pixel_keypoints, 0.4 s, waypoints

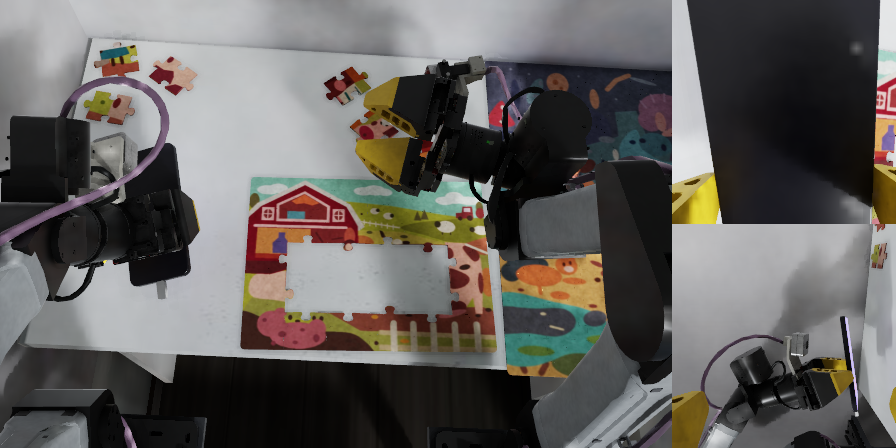R 37 -103 643, -97 -25 4, -5 36 93, 94. L -210 4 689, 20 -4 98, 95 -22 -21, 74. Camera 730, 5 -38 -92

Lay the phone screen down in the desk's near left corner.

R642410516540324518528412518 L256501532330526543260525514
